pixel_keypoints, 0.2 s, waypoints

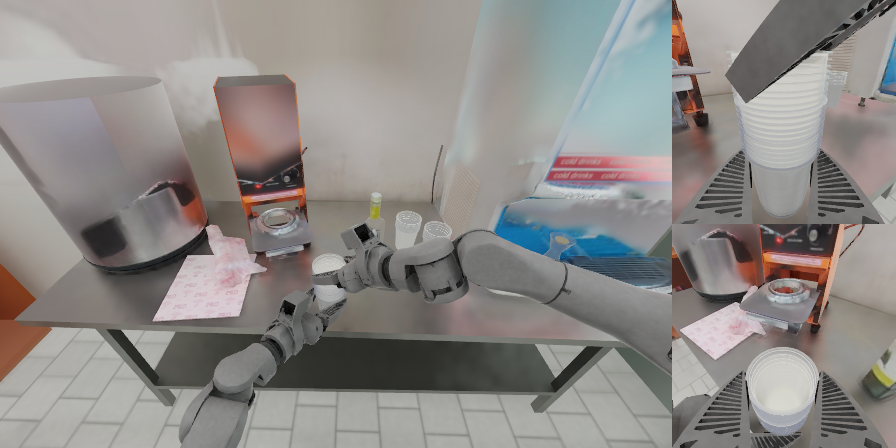R -16 117 695, -50 15 85, 77 -38 52, 93. L -16 201 757, 48 -24 85, 87 29 -41, 81. Base. Camera 679, -1 -81 -59

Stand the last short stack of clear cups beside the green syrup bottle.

R520562489477578493509550488 L470641500509617502480598498 B500500500
